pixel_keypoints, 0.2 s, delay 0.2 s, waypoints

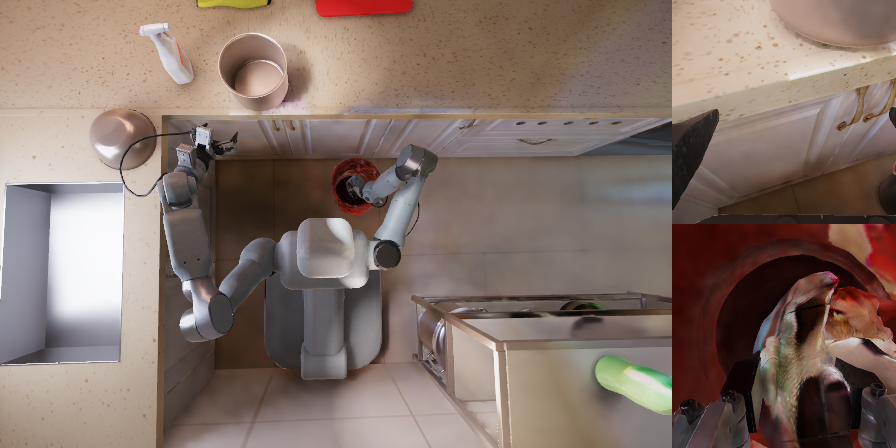R 91 -182 1814, -25 -13 96, 70 -71 9, 40. L -368 -312 1116, 20 -75 64, 96 26 1, 101. Camera 1942, 4 -8 -100

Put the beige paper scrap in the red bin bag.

R523450500513453500519444499
